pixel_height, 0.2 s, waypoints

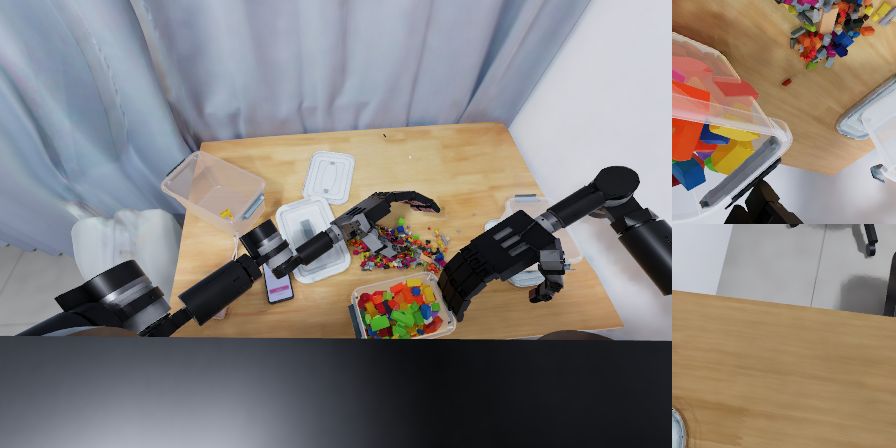R 417 679 202, -6 30 -95, -49 82 29, 115, tips -36 84 168, 61 207 224, 58 235 200, 55 253 168. L 172 677 336, 85 -39 -36, -53 -61 -58, 117, tips -31 -93 164, 54 -217 211, 49 -243 186, 46 -261 153. Base. Camera 904, 0 86 50, 100 0 0

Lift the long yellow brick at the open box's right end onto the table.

R513295224500500500500t500500500i500500500m500500500r500500500 L414257227495508494501i502499500m502499500r501499500 B500500500
